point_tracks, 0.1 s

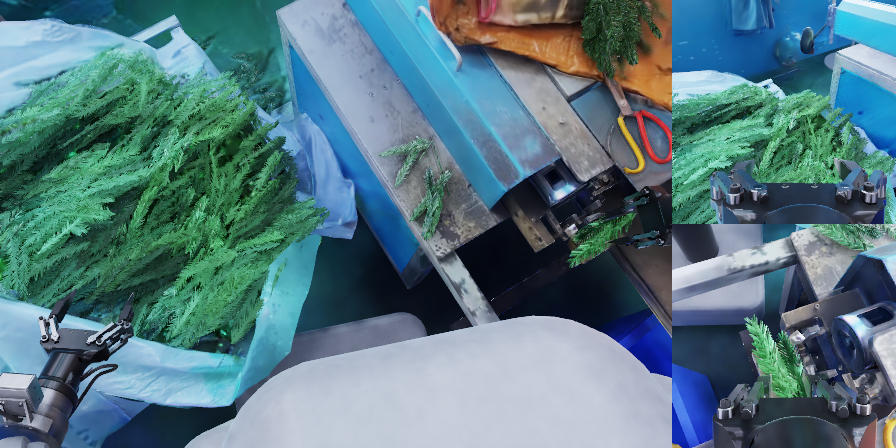R 452 12 939, -32 24 92, -18 -97 19, 34. L -359 109 868, 6 -63 77, 100 7 -2, 88. Camera 1009, 0 -26 -97
0: (669.3, 212.4, 0.829)
1: (611.4, 246.7, 0.934)
2: (602.6, 215.4, 0.944)
10: (70.3, 358.2, 0.775)
11: (137.8, 297.0, 0.867)
12: (68.7, 292.1, 0.869)

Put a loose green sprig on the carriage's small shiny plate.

0: (668.6, 212.9, 0.832)
1: (610.8, 245.9, 0.937)
2: (602.7, 217.1, 0.947)
